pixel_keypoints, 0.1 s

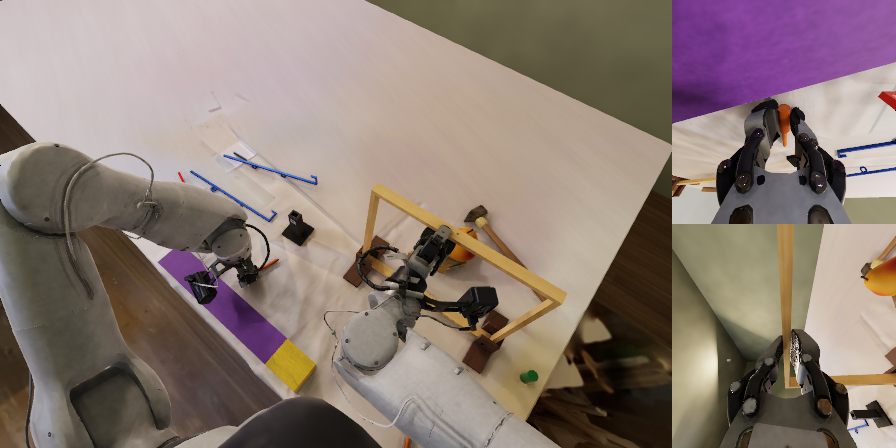R 189 14 635, 61 -66 44, -3 54 84, 10. L -219 129 915, -1 51 86, -55 -72 42, 15. Camera 868, 0 -50 -86

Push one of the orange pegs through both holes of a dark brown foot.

R572586500609507507606516494 L401540479411567478415577485
